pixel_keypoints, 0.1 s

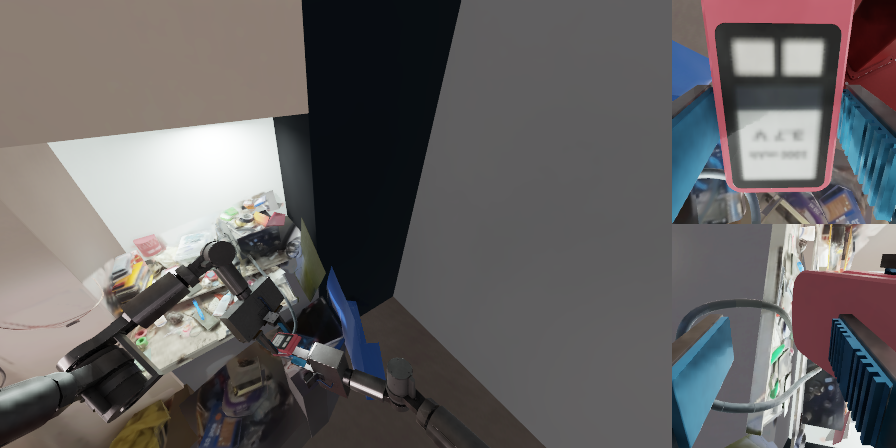R -120 374 653, -89 -6 46, -20 -85 -49, 45. L -154 320 633, 47 83 29, -43 50 -75, 51. Base. Camera 757, 0 -81 -58

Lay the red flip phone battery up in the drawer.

R494714500460703503454681496 L420625500442679525448665477 B500500500
